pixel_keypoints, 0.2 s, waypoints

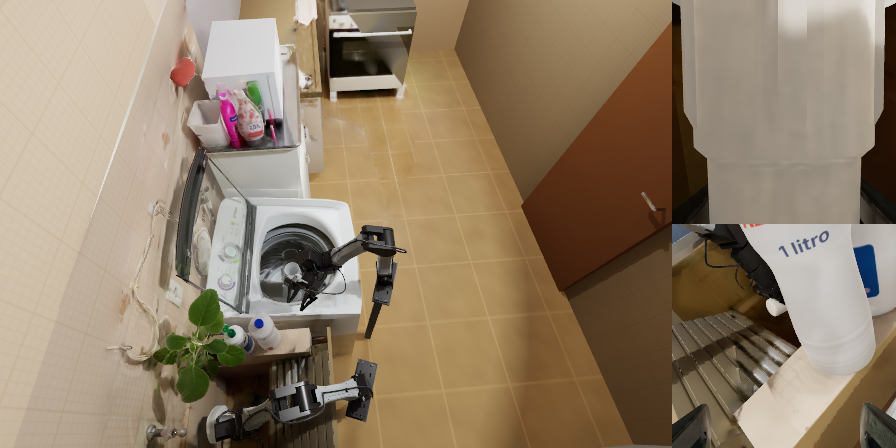R -160 318 1350, -45 87 -18, -75 -26 60, 74. L -356 778 1328, -23 47 85, -7 -88 47, 55. Camera 1939, 0 -52 -85

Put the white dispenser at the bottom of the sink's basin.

R473581499464629495446610494 L410798553410787545410812549
